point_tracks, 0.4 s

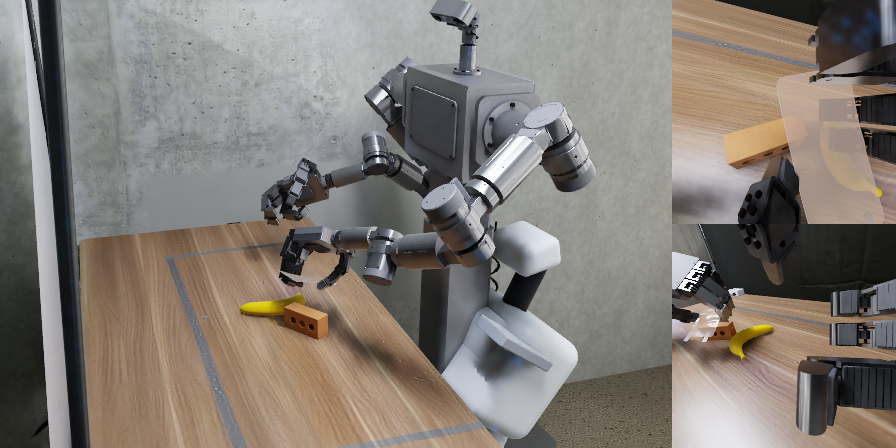R -145 -42 2141, -30 57 -77, 59 -52 -61, 45, tips -59 -64 138, -70 -116 136, -46 -135 135, -6 -90 64. L -69 144 1872, -11 99 0, -92 -10 38, 37, tips -56 84 127, -64 135 124, -34 142 123, -11 105 32. Camera 875, 0 -94 -34
0: (297.3, 185.2, 2.233)
1: (276.0, 214.8, 2.161)
2: (289.2, 202.0, 2.121)
3: (-0.059, -0.064, 0.138)
4: (-0.070, -0.116, 0.136)
5: (-0.046, -0.135, 0.135)
6: (-0.006, -0.090, 0.064)
10: (312.7, 234.2, 1.872)
11: (296.3, 282.9, 1.883)
12: (318.0, 286.0, 1.861)
13: (-0.056, 0.084, 0.127)
14: (-0.064, 0.135, 0.124)
15: (-0.034, 0.142, 0.123)
16: (-0.011, 0.105, 0.032)

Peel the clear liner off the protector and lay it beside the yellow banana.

0: (296.9, 184.4, 2.232)
1: (275.3, 214.2, 2.160)
2: (288.9, 201.0, 2.119)
4: (-0.069, -0.116, 0.136)
10: (302.0, 223.2, 1.869)
11: (280.0, 269.5, 1.881)
12: (302.4, 274.8, 1.876)
15: (-0.034, 0.142, 0.124)
